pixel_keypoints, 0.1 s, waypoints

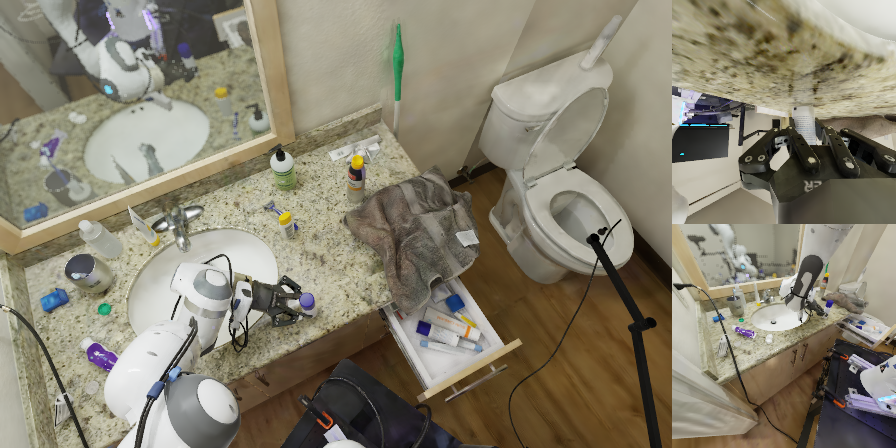R -72 222 1135, 88 30 37, 11 -89 44, 37. Camera 1143, -1 -46 -89

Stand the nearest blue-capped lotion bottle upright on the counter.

R430612502471636509472622498
